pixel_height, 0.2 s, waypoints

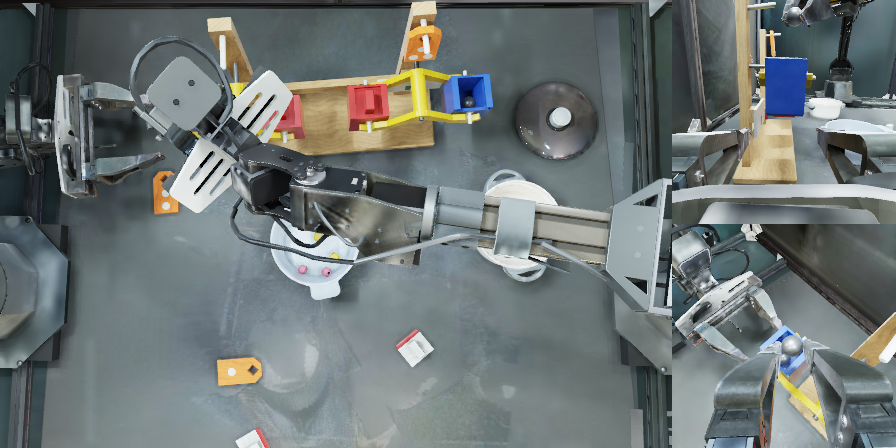R -171 629 197, -66 53 54, 62 -2 78, 17. L -239 743 204, 99 -5 9, 9 -3 -100, 59. Camera 857, -1 99 12, 100 1 0

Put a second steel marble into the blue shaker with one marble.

R169100240501498505483 L154131114500500500501
